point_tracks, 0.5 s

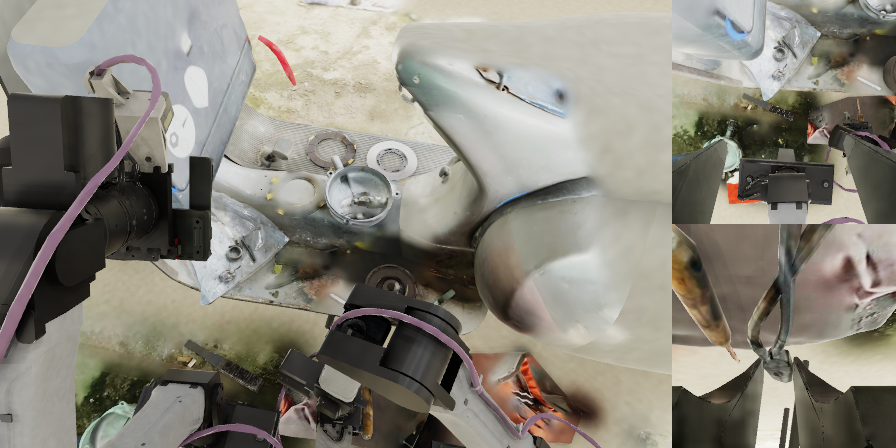R 9 321 947, 1 48 88, -100 -6 4, 22. L -189 3 550, 6 -21 98, 100 7 -5, 87. Camera 811, 0 -55 -84
0: (340.9, 378.0, 0.842)
1: (351.5, 391.9, 0.946)
2: (329.9, 390.3, 0.948)
10: (113.5, 255.4, 0.433)
11: (214.4, 229.7, 0.548)
12: (120.5, 223.3, 0.553)

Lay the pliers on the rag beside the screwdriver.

0: (339.7, 380.5, 0.866)
1: (345.6, 394.5, 0.969)
2: (335.4, 394.1, 0.970)
10: (113.6, 255.1, 0.433)
11: (214.5, 229.6, 0.548)
12: (120.6, 223.1, 0.553)
